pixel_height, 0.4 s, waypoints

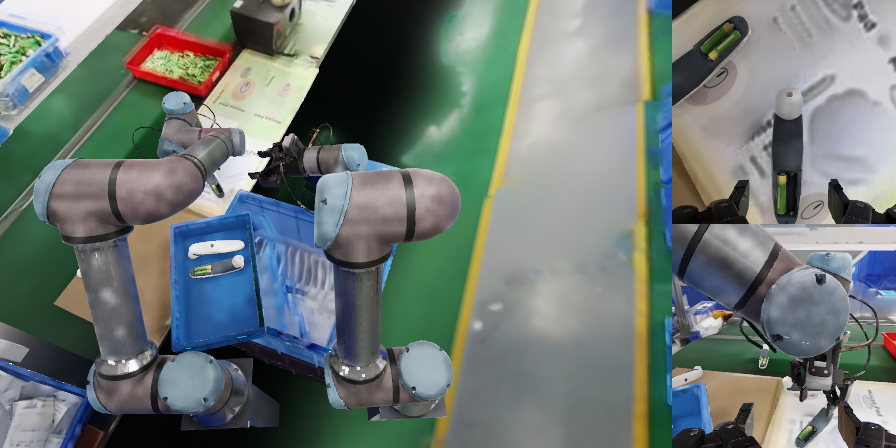R -224 889 683, -90 37 22, 24 0 97, 70. L -430 1081 802, -1 100 0, 84 1 55, 66. Camera 1181, 0 87 49, 100 0 0

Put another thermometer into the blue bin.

R256165291500500500501 L212181024500500500499
